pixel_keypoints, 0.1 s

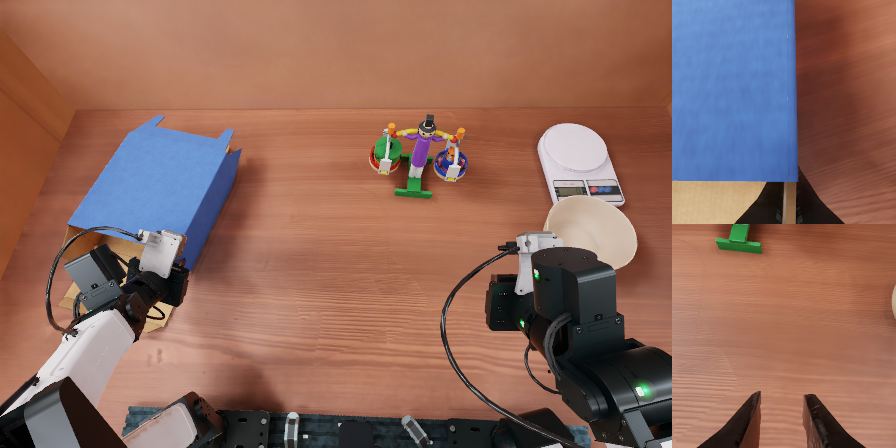R 253 86 551, 4 -24 97, 100 -1 -5, 24. L -309 79 727, 11 -30 95, 95 32 -1, 3. Camera 752, -4 -44 -90

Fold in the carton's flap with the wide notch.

R711645509652590506678586510 L304621488359581478352575483
